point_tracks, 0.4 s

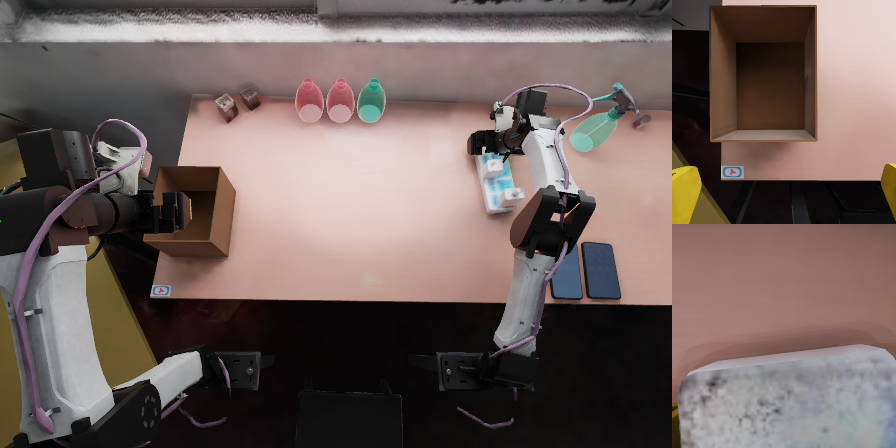R 444 -224 977, -2 -8 100, 100 -2 2, 87. L -320 -26 587, 0 -9 100, 100 -1 0, 94. Camera 852, 1 -34 -94
0: (511.2, 139.8, 0.858)
1: (470.7, 147.2, 0.976)
2: (507.4, 146.5, 0.978)
10: (104.9, 213.6, 0.468)
11: (185.0, 209.0, 0.587)
12: (119.5, 209.6, 0.587)

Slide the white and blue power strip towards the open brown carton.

0: (513.3, 137.1, 0.837)
1: (478.8, 144.8, 0.956)
2: (502.2, 144.5, 0.957)
